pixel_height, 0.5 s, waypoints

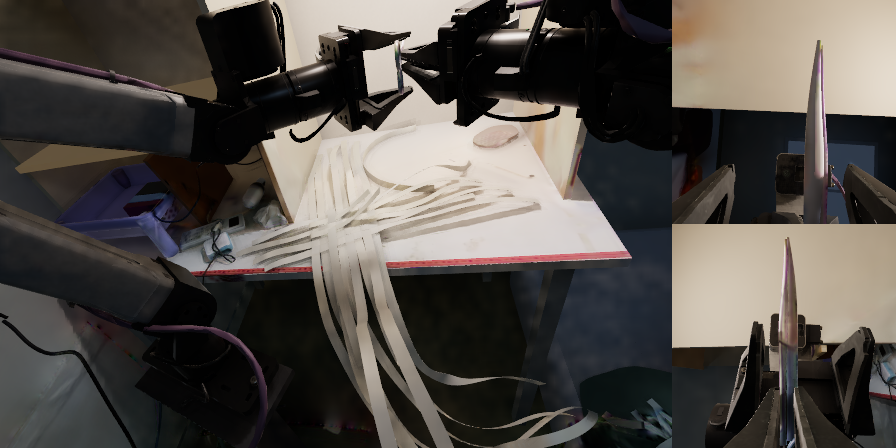R 56 126 412, -66 1 75, 1 100 -1, 7. L 49 141 450, 93 6 37, 5 -100 5, 59. Camera 422, -15 63 76, 97 23 0

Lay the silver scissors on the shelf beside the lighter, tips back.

R411063292499500499493 L400056292504500496501
